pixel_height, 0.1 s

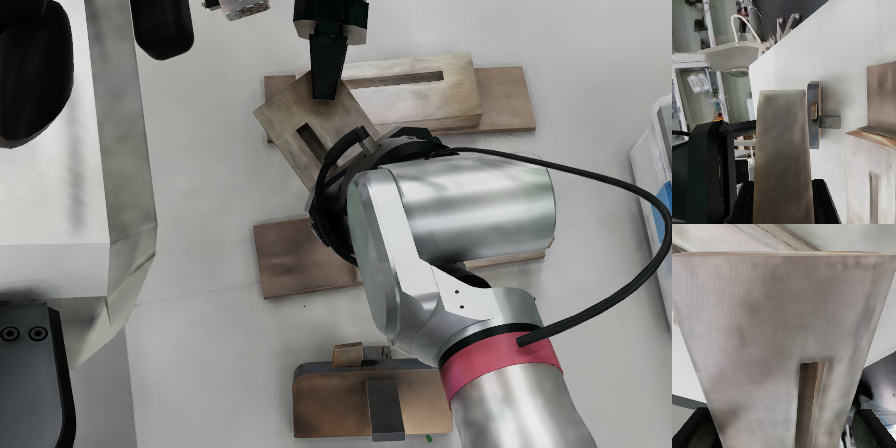R 23 776 355, -19 86 47, -81 14 -57, 85. L -7 763 442, -8 42 -91, 2 91 42, 28. Camera 988, 0 93 38, 100 0 0

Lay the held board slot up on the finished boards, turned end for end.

R359180205502502497501 L328088225500500500484
